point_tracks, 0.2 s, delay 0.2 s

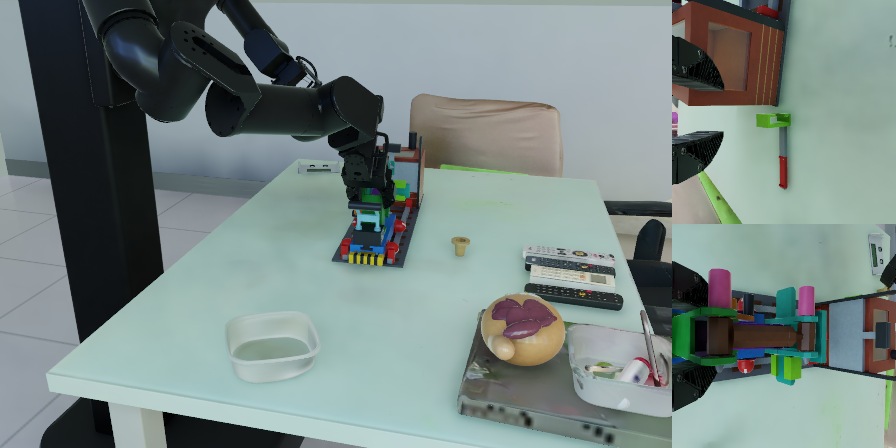R 77 -49 1301, 16 41 90, 97 7 -21, 42. L 43 -208 1671, 67 68 30, 0 -40 92, 40. Camera 556, 0 -93 -37
0: (366.4, 172.0, 1.194)
1: (358.6, 199.5, 1.308)
2: (388.2, 201.4, 1.294)
10: (321.7, 112.4, 1.635)
11: (352.2, 142.3, 1.698)
12: (352.6, 148.8, 1.644)

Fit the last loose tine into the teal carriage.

0: (366.4, 172.0, 1.194)
1: (368.6, 200.1, 1.303)
2: (378.2, 200.7, 1.299)
10: (319.6, 127.0, 1.664)
11: (350.7, 155.6, 1.724)
12: (350.9, 162.0, 1.668)
